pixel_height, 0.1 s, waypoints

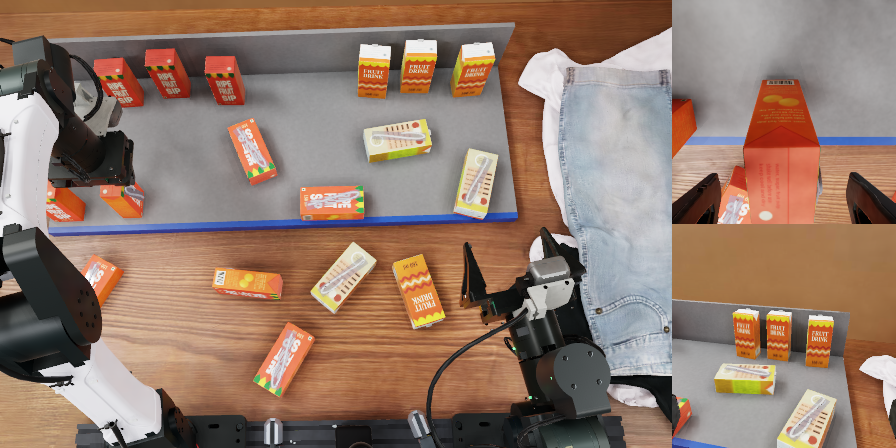R 203 702 201, -20 2 98, 98 0 20, 93. L -344 773 322, 0 100 1, 100 0 3, 60. Camera 901, -2 95 31, 100 2 0

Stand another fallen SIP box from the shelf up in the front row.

R507244200500500500500 L117187100498499500499
